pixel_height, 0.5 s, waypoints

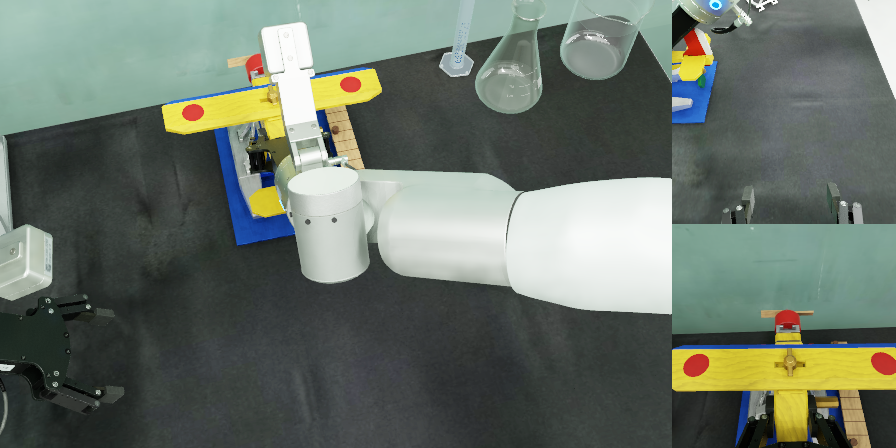R -60 723 559, -22 56 80, 97 1 25, 30. L -213 707 298, 70 69 18, 25 0 -97, 70. Camera 821, 0 85 53, 100 0 0

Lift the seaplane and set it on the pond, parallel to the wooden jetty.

R281137098500500500498 L101355113500500500501
